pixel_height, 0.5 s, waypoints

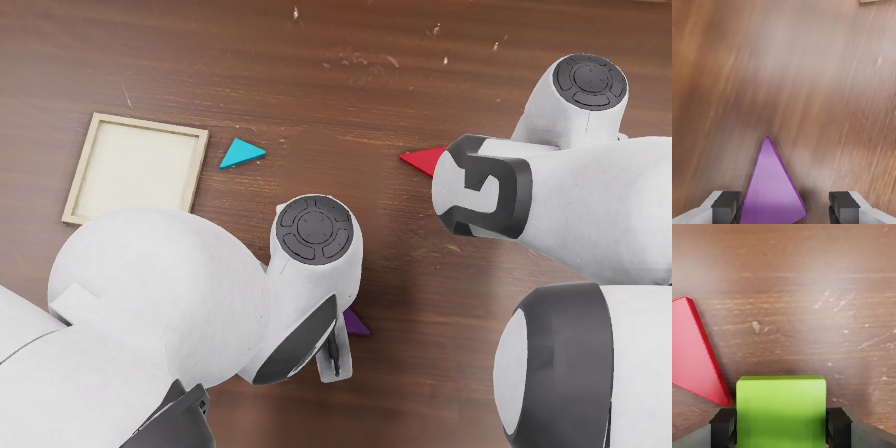R 235 971 388, 0 100 0, 99 0 -16, 47. L -18 978 251, 0 100 2, -19 -2 98, 49. Camera 1020, 0 94 34, 100 0 0

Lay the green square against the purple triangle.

R483234067500499500495 L278292066498531501495
